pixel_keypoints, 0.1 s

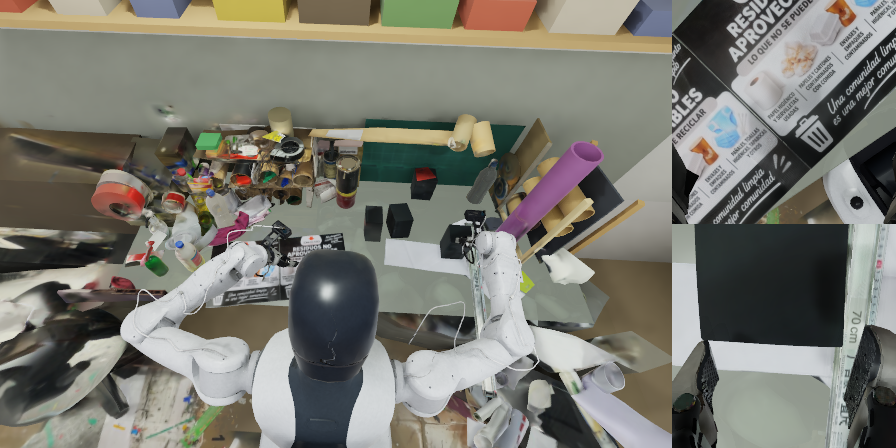R 540 70 1289, 2 0 100, 100 6 -2, 81. L -195 115 1190, 37 3 93, 79 52 -33, 119. Camera 1281, 1 -54 -84

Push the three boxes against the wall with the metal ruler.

R646543487622537488644538488 L431548500464561499435529502
